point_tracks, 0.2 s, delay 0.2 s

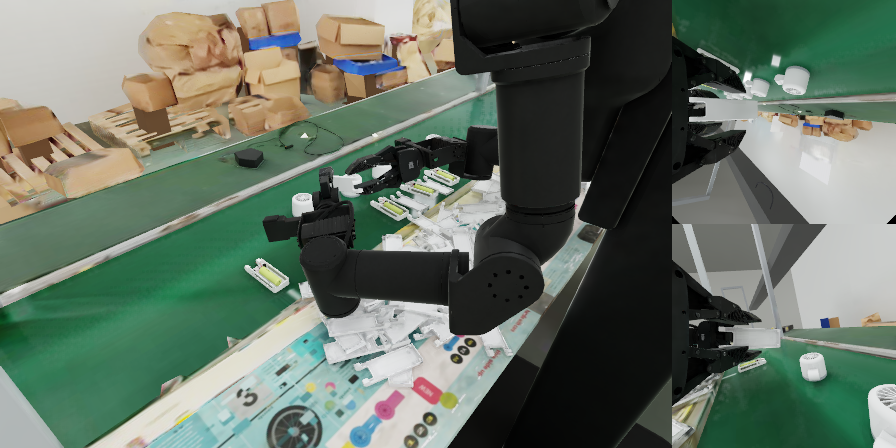R 39 -96 909, -93 32 -17, 23 88 43, 36. L -11 -87 909, 2 -45 90, -22 -88 -43, 64. Camera 556, 0 -82 -57
0: (400.2, 167.0, 0.929)
1: (350.5, 171.1, 0.897)
2: (355.6, 193.6, 0.921)
10: (329.4, 207.3, 0.801)
11: (327.1, 169.1, 0.891)
12: (335.2, 202.4, 0.927)

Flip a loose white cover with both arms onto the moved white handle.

0: (400.1, 166.1, 0.929)
1: (351.1, 172.8, 0.900)
2: (354.7, 189.5, 0.918)
10: (328.8, 207.4, 0.800)
11: (326.5, 169.1, 0.889)
12: (334.7, 202.8, 0.925)
